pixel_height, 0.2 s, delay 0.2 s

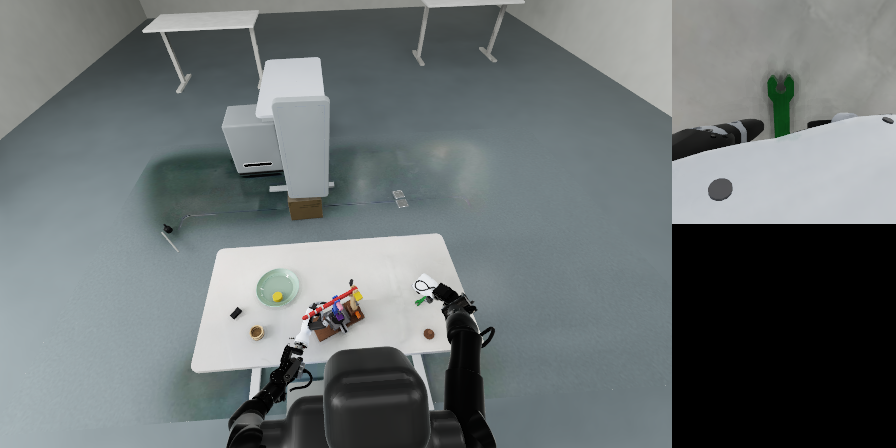R 356 1193 586, -3 100 -4, -53 2 85, 32, tips -27 115 186, -32 171 207, -38 125 157, -59 130 148, -79 136 140. L -53 1101 489, 89 -29 36, -36 7 93, 41, tips 10 111 197, 11 185 203, 23 127 151, 45 133 146, 66 138 140. Camera 1238, -2 76 65, 100 2 0

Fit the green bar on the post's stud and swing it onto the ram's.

R423297035504496497505t500501500i500499500l500500500 L329310137500500500505t500501500i500499500
